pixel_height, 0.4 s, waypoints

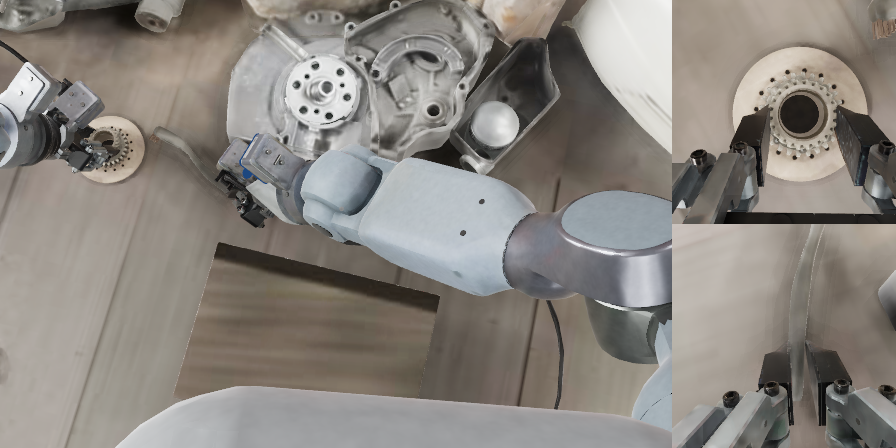R -138 1166 385, -50 82 28, 50 1 87, 11. L -315 1157 452, 27 91 32, 74 1 -67, 38. Camera 1186, 0 96 28, 100 0 0

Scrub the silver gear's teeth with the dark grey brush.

R239187019501502499489 L104144028500500500482
